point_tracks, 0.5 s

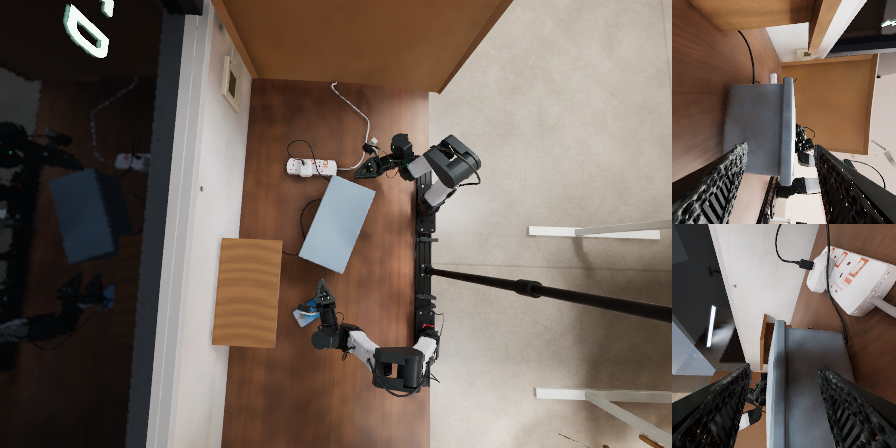R 82 -189 1023, -94 34 9, 7 -6 100, 68. L -53 219 981, -21 -95 22, 6 -23 -97, 69. Camera 1122, 0 -11 -99
0: (387.9, 162.9, 1.013)
1: (357.9, 172.8, 0.980)
2: (357.6, 175.7, 1.067)
10: (328.3, 318.1, 0.955)
11: (321.7, 283.9, 0.938)
12: (321.4, 284.3, 1.024)

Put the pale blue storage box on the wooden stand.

0: (386.9, 159.9, 1.019)
1: (357.7, 169.8, 0.981)
2: (357.3, 174.8, 1.069)
10: (322.7, 313.6, 0.965)
11: (319.3, 280.0, 0.941)
12: (320.9, 279.0, 1.028)
